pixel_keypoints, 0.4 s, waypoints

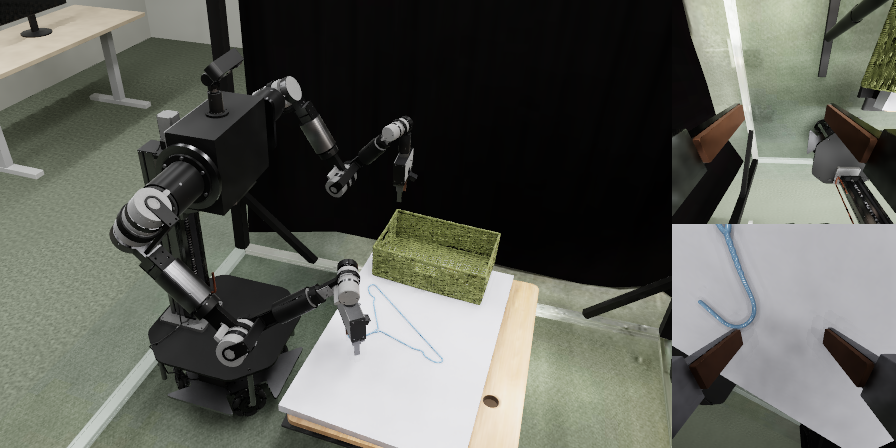R 49 344 1744, 6 78 63, 28 59 -76, 74. L 254 -119 2286, 2 82 57, -32 55 -77, 74. Base. Camera 1326, 0 -83 -56

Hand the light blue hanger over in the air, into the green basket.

R531613534522643528538672531 L567414500 B500500502
